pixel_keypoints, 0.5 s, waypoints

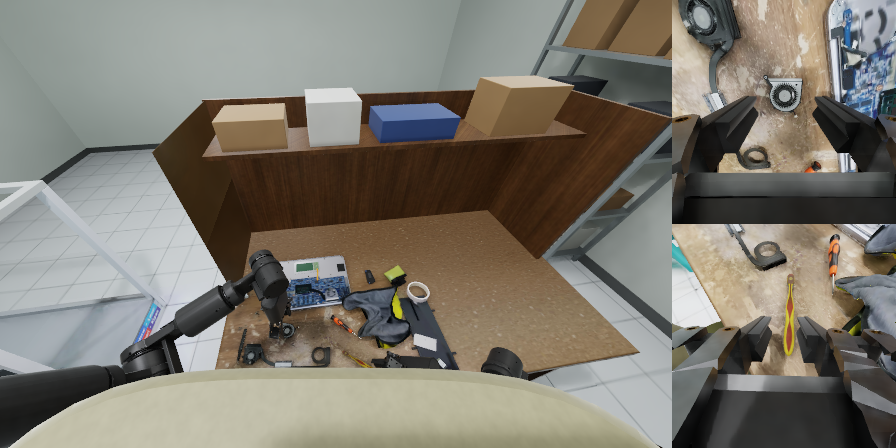R 115 441 690, -57 36 74, 48 -59 65, 30. L -175 338 773, 0 74 68, 15 -67 73, 60. Base. Camera 833, 0 -73 -68

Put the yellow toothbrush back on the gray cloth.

R572719467536727467543697477 L442623500452630505445669495 B500500499
